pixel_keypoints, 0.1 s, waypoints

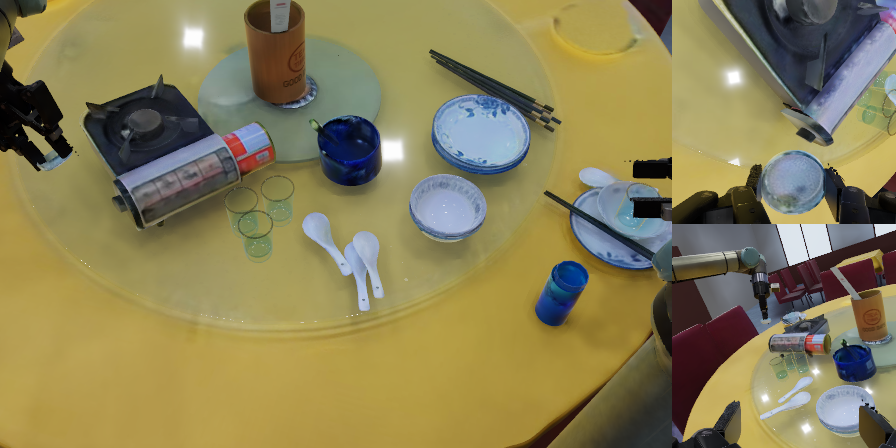R 350 -43 793, -93 -4 37, 33 -52 78, 88. L -400 -97 944, 49 73 48, 84 -25 -48, 50. Camera 881, 2 -60 -80

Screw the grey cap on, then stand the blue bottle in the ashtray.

R887448499795481500794414499 L184290503252390513238399493
